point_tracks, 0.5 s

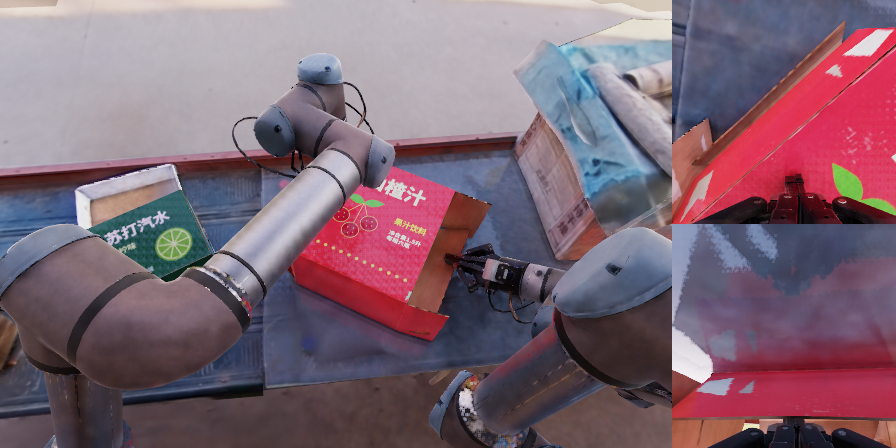R 269 84 1022, -76 -20 62, -53 74 -41, 2. L 2 -50 954, 10 69 72, 94 -31 17, 1. Camera 995, 0 -48 -87
0: (501.0, 273.5, 0.947)
1: (452.3, 256.2, 1.026)
2: (448.4, 263.3, 1.017)
10: (331.3, 157.4, 0.868)
11: (341.5, 199.7, 0.955)
12: (332.7, 202.5, 0.952)

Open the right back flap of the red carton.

0: (501.9, 279.3, 0.967)
1: (455.5, 265.3, 1.055)
2: (451.7, 272.3, 1.046)
10: (331.3, 157.3, 0.867)
11: (341.3, 199.7, 0.955)
12: (332.8, 202.4, 0.952)
